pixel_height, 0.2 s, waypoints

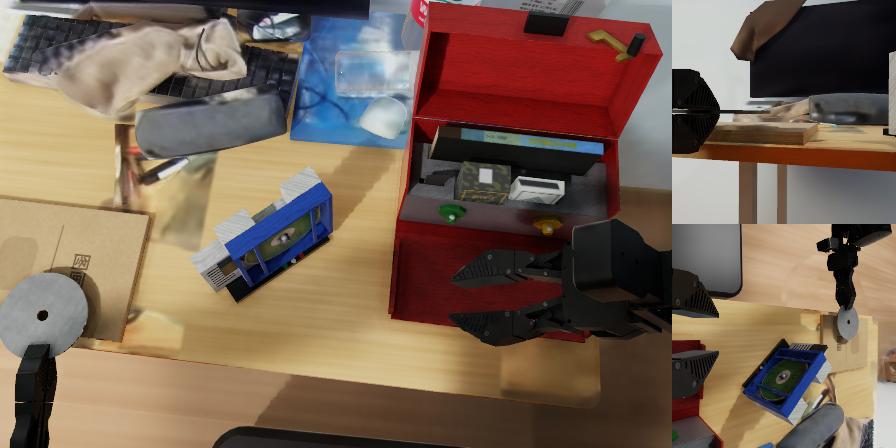R 135 602 128, -66 74 8, 12 0 99, 32. L -395 802 97, -5 0 100, 0 100 0, 4. Camera 835, 0 94 33, 100 0 0

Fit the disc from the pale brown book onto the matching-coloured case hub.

R467300233500500500499 L079306077493516481496
